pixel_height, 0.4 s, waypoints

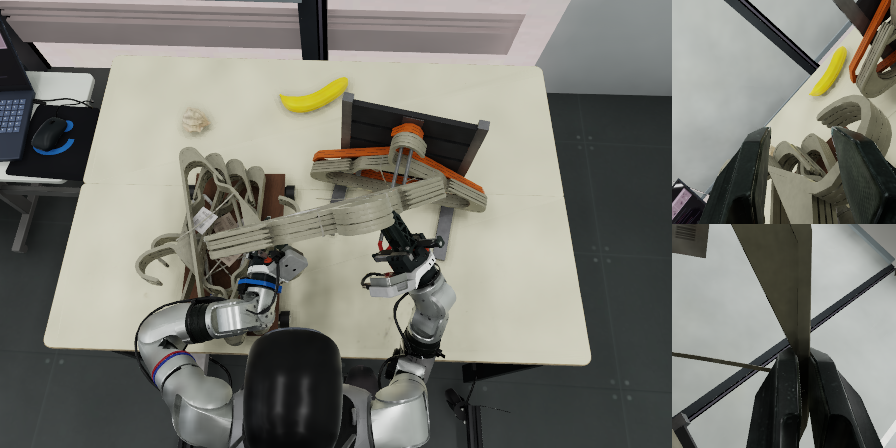R 73 680 293, -53 -61 59, 63 -75 -21, 5. L -110 869 347, 14 8 99, 64 75 -16, 35. Camera 1102, 0 93 38, 100 0 0

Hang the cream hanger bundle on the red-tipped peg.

R421285383496515496495 L233216233477470459501
